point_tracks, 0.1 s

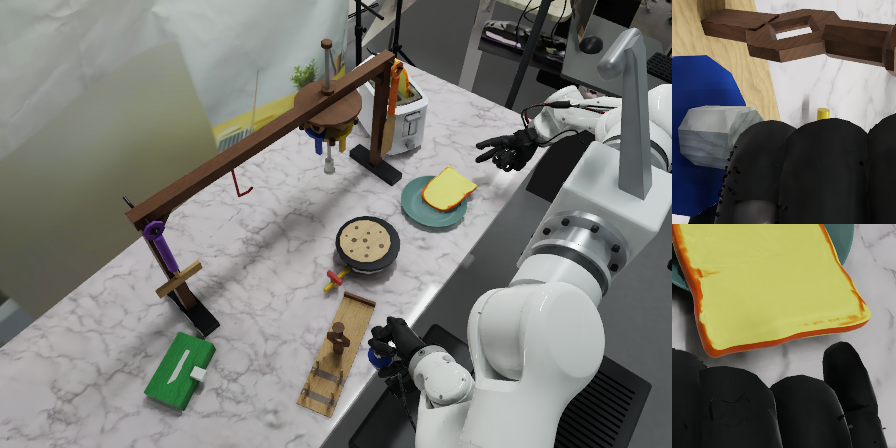R 388 -188 1297, -92 -17 34, -16 -65 -74, 30, tips 16 -133 209, 29 -159 195, 12 -122 113, 25 -126 115, 25 -115 98. L 81 271 985, -48 62 62, -25 -77 58, 45, tips -23 137 196, -12 189 199, -8 130 109, -4 126 98, 9 126 85. Camera 1052, 0 -59 -81
0: (527.1, 160.0, 1.256)
1: (479.3, 161.2, 1.315)
2: (480.6, 147.2, 1.278)
3: (0.016, -0.133, 0.209)
4: (0.029, -0.159, 0.195)
5: (0.012, -0.122, 0.113)
6: (0.025, -0.126, 0.115)
7: (0.025, -0.115, 0.098)
10: (408.9, 327.9, 0.911)
11: (370.8, 341.8, 1.004)
12: (380.3, 371.6, 0.966)
13: (-0.023, 0.137, 0.196)
14: (-0.012, 0.189, 0.199)
15: (-0.008, 0.130, 0.109)
16: (-0.004, 0.126, 0.098)
17: (0.009, 0.126, 0.085)

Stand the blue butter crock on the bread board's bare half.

0: (527.1, 159.9, 1.256)
1: (479.3, 161.1, 1.315)
2: (480.6, 147.3, 1.279)
10: (402.6, 326.4, 0.926)
11: (368.6, 350.1, 1.006)
12: (371.5, 359.1, 0.994)
15: (-0.009, 0.130, 0.109)
